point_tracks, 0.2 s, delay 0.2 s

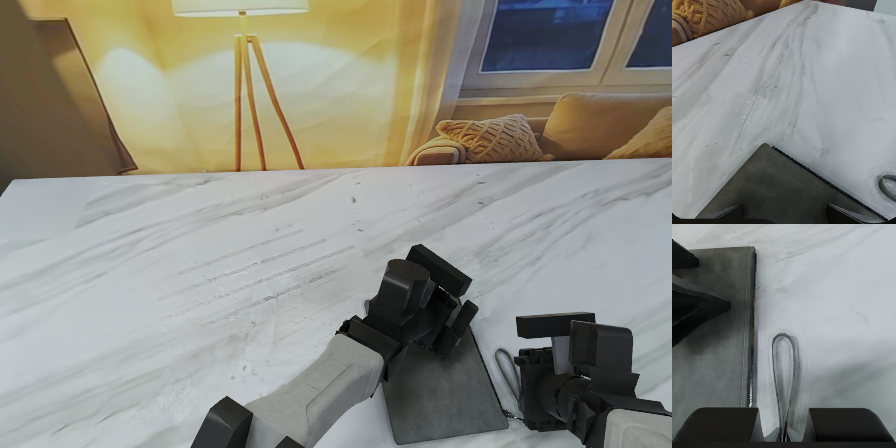R 275 266 689, -8 11 99, 99 -5 8, 5. L 169 161 791, 65 -11 75, 68 52 -52, 74. Camera 696, -2 -71 -70
0: (572.7, 434.8, 0.570)
1: (516.9, 408.2, 0.688)
2: (533.7, 406.7, 0.690)
10: (397.6, 342.1, 0.701)
11: (460.6, 338.6, 0.767)
12: (416.1, 303.7, 0.815)

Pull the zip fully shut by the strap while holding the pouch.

0: (570.6, 434.2, 0.572)
1: (508.9, 409.9, 0.689)
2: (539.4, 407.3, 0.693)
10: (398.9, 337.1, 0.697)
11: (460.6, 338.2, 0.764)
12: (415.6, 303.4, 0.814)
